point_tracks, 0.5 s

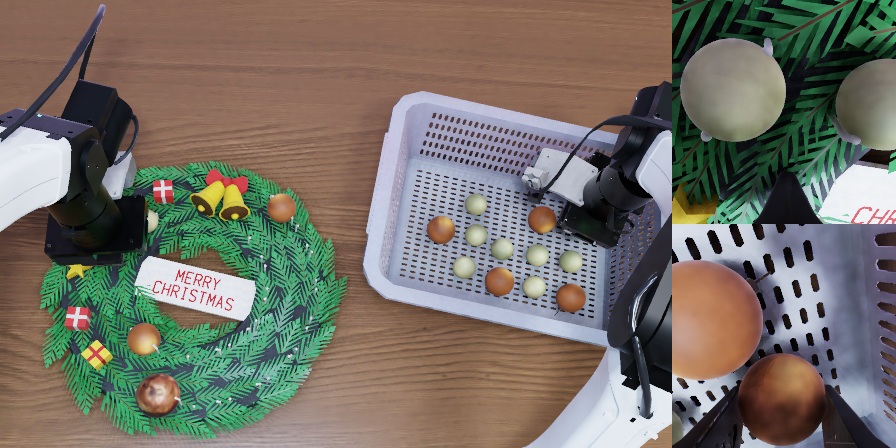R 314 -9 925, -3 24 97, 45 -87 23, 35. L -255 38 836, 0 43 90, 100 -6 3, 0. Camera 833, 11 -40 -91
0: (616.5, 191.2, 0.809)
1: (570.1, 235.6, 0.919)
2: (585.8, 199.0, 0.932)
10: (85.8, 210.9, 0.727)
11: (126.8, 256.3, 0.836)
12: (109.6, 257.3, 0.835)

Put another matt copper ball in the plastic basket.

0: (617.7, 190.4, 0.805)
1: (571.9, 235.2, 0.915)
2: (587.0, 200.0, 0.927)
10: (86.6, 218.2, 0.738)
11: (125.6, 263.0, 0.846)
12: (108.6, 263.8, 0.845)
